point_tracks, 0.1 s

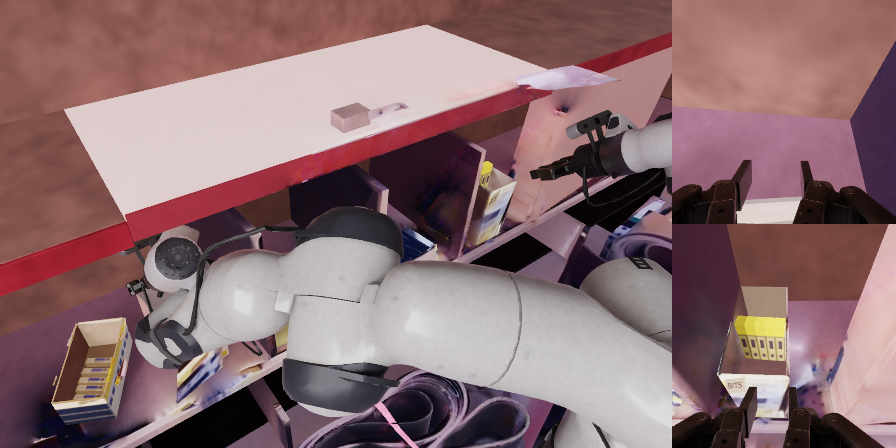R 489 -124 1160, -45 9 89, 82 -35 45, 29. L -392 119 1069, -40 18 90, 79 -42 44, 44. Camera 875, 0 -78 -63
0: (585.5, 161.9, 1.053)
1: (533.5, 175.4, 1.149)
2: (546.5, 169.1, 1.171)
10: (162.9, 273.0, 0.961)
11: (172.1, 271.0, 1.083)
12: (144.4, 284.8, 1.054)

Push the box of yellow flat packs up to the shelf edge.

0: (586.9, 162.2, 1.056)
1: (535.3, 175.7, 1.153)
2: (548.6, 169.3, 1.174)
10: (171.2, 274.4, 0.953)
11: (180.5, 274.5, 1.075)
12: (152.4, 287.3, 1.047)
